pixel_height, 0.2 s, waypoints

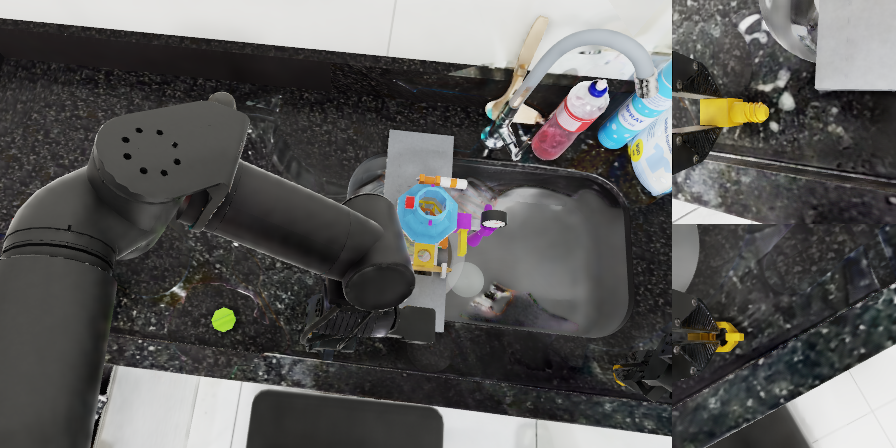R 472 848 22, 0 100 -1, -59 0 -81, 6. L -37 846 89, -26 97 2, -7 0 -100, 25. Camera 884, 0 95 31, 100 0 0

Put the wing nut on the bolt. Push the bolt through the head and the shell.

R629364066501499500494 L319323063500500491484
